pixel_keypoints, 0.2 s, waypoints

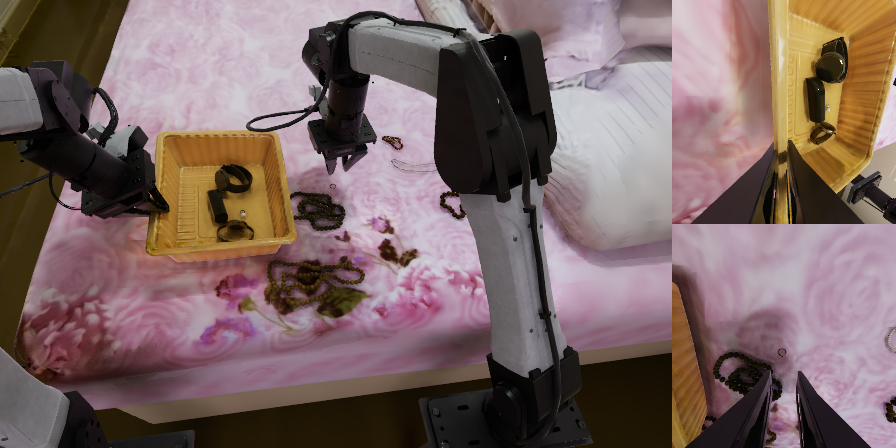R 2 -106 714, -9 55 83, 94 -22 25, 28. L -274 -26 603, 29 37 88, 92 -36 -15, 11. Camera 561, 7 -60 -79

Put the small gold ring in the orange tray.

R508341508488421505514413508 L258417500331471500316480499
